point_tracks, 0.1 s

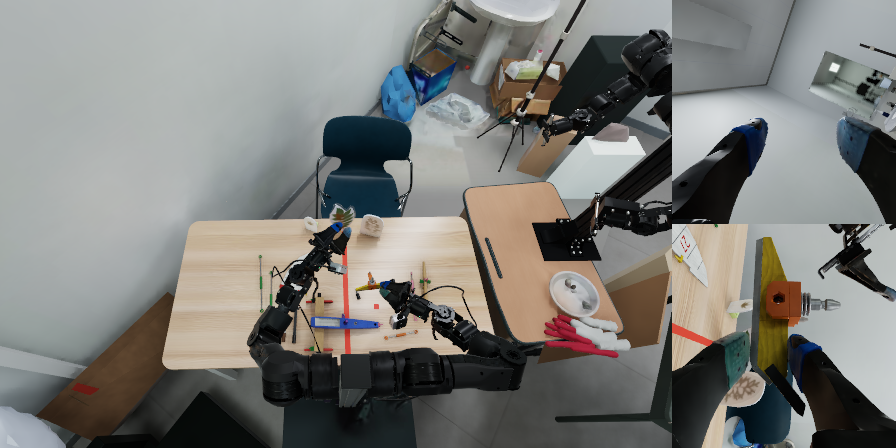R 141 195 1085, -83 -38 41, -2 -72 -69, 23. L 25 10 1035, 65 -74 -18, 53 27 80, 46. Camera 1329, 1 -50 -87
0: (417.6, 305.8, 1.036)
1: (381.1, 291.5, 1.101)
2: (382.1, 283.0, 1.070)
10: (318.3, 256.8, 1.057)
11: (350.0, 230.2, 1.061)
12: (338.5, 224.4, 1.008)

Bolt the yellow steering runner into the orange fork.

0: (417.8, 305.1, 1.037)
1: (381.6, 288.6, 1.094)
2: (382.1, 284.7, 1.080)
10: (318.3, 257.1, 1.061)
11: (348.9, 229.5, 1.069)
12: (337.0, 223.2, 1.017)
